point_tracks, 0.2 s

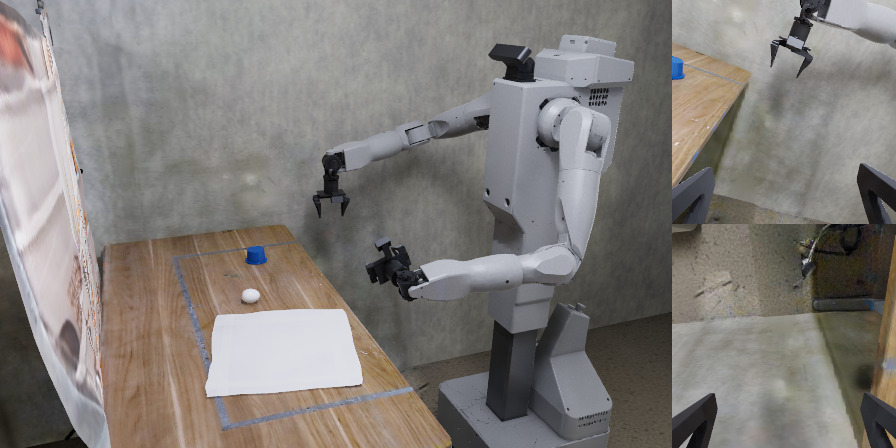R -19 -39 2383, 0 94 34, -97 8 -22, 89. L 138 103 1892, -33 -34 88, 88 -44 16, 89. Base. Head 0 50. Camera 904, 0 -94 -34
0: (331.0, 184.7, 2.342)
1: (344.6, 213.0, 2.395)
2: (317.5, 215.2, 2.371)
10: (396.3, 272.7, 1.786)
11: (395.6, 249.2, 1.901)
12: (365.1, 265.1, 1.884)
base: (0.000, 0.000, 0.000)
head: (0.000, 0.877)

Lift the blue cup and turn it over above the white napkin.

0: (330.9, 184.7, 2.342)
1: (344.6, 212.9, 2.395)
2: (317.5, 215.2, 2.371)
10: (396.3, 272.7, 1.787)
11: (395.6, 249.2, 1.901)
12: (365.1, 265.1, 1.884)
base: (0.010, 0.002, 0.000)
